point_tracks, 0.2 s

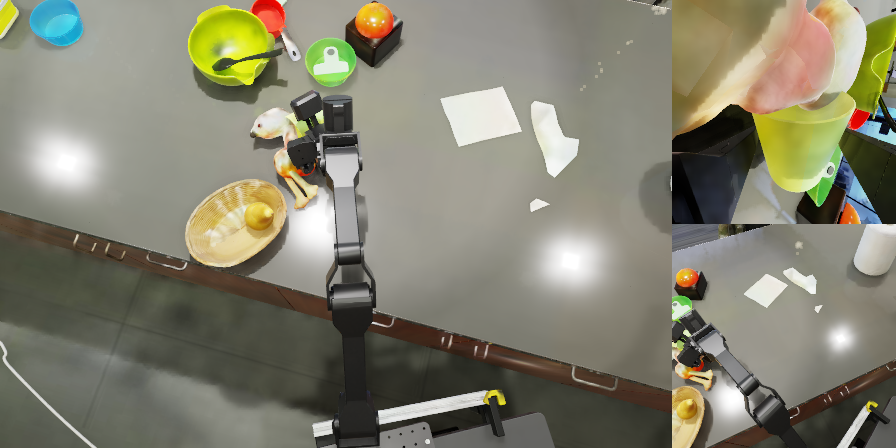R -64 -223 1067, -41 -44 80, -34 -74 -58, 67. Camera 1011, 0 -27 -96
0: (329.3, 141.7, 0.971)
1: (315.0, 142.3, 1.092)
2: (300.8, 109.2, 1.042)

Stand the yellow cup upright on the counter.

0: (335.2, 139.6, 0.960)
1: (317.8, 130.8, 1.068)
2: (311.0, 113.1, 1.041)
